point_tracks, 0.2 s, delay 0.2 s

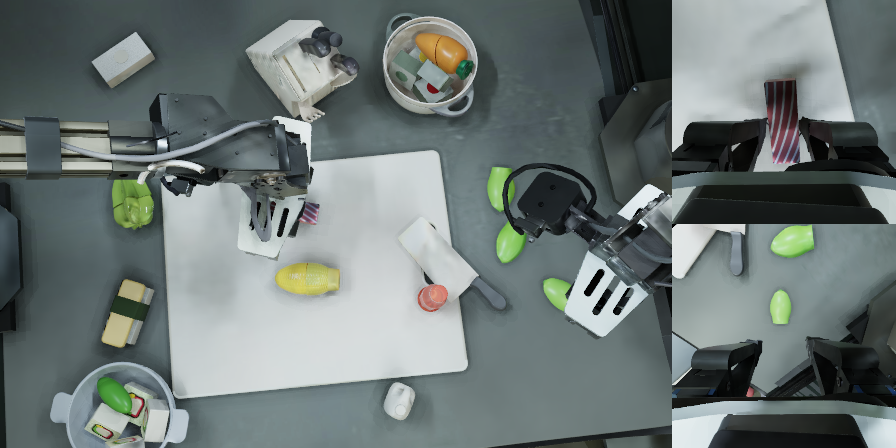R 285 63 736, 8 25 96, 60 -78 15, 42. L -57 -19 825, -2 20 98, 24 -95 20, 25. Camera 846, 0 -20 -98
0: (638.7, 260.2, 0.620)
1: (584.5, 305.7, 0.731)
2: (615.8, 259.9, 0.741)
10: (284.3, 183.0, 0.707)
11: (293.9, 191.0, 0.829)
12: (284.4, 226.4, 0.820)

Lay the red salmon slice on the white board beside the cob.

0: (638.6, 260.1, 0.620)
1: (584.3, 305.8, 0.731)
2: (616.0, 259.5, 0.741)
10: (291.7, 193.2, 0.727)
11: (299.7, 202.1, 0.848)
12: (292.1, 231.7, 0.841)
